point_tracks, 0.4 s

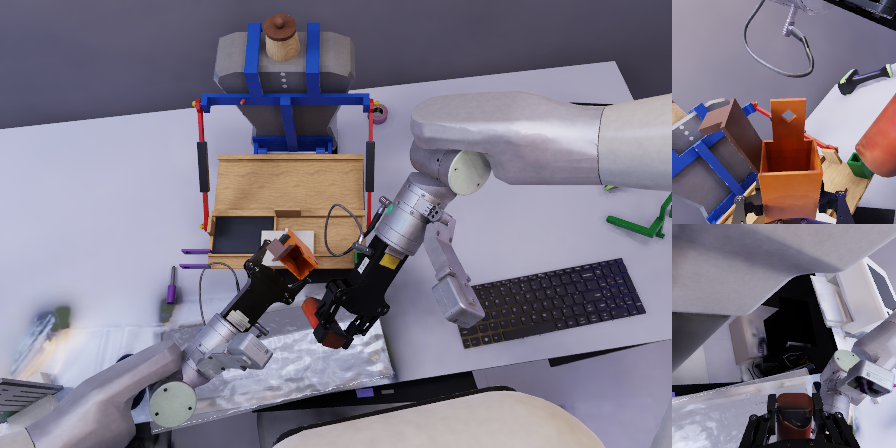R 0 137 585, -51 84 18, -75 -34 -57, 34. L -64 47 701, 63 -73 25, 68 68 27, 46. Camera 848, 0 -39 -92
0: (386.9, 253.5, 0.563)
1: (351.8, 336.3, 0.600)
2: (319.7, 327.6, 0.570)
10: (239.1, 316.9, 0.671)
11: (308.6, 269.0, 0.710)
12: (277.8, 240.1, 0.692)

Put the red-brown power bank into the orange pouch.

0: (380.7, 233.9, 0.558)
1: (323.8, 313.5, 0.570)
2: (311.7, 305.5, 0.562)
10: (239.7, 317.4, 0.671)
11: (298.7, 259.8, 0.704)
12: (289.2, 250.9, 0.699)
